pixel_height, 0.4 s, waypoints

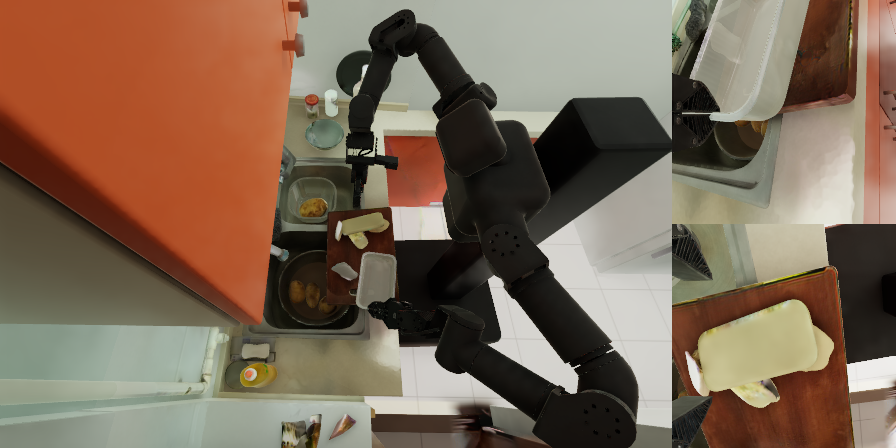R 83 992 603, 1 94 -34, -17 -34 -93, 99. L 117 1002 219, -50 81 32, -9 32 -94, 2. Camera 1120, 0 89 46, 100 0 0

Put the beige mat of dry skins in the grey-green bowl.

R357211122515466506499 L373309117500500500498
